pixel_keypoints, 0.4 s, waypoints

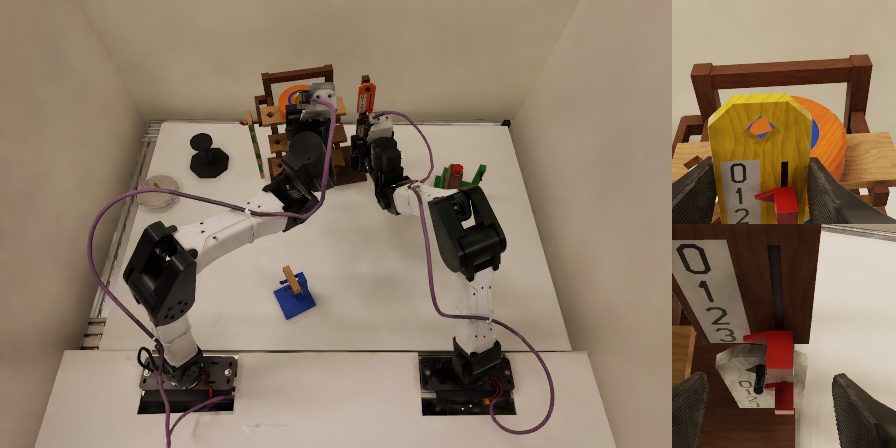R 78 -203 1089, -21 -69 69, 98 -17 13, 57. L -62 -235 816, -17 -92 35, 98 -12 15, 40. Camera 964, 1 -50 -86

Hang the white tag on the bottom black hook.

R545436495523397499542393495 L478403500483325499456329500
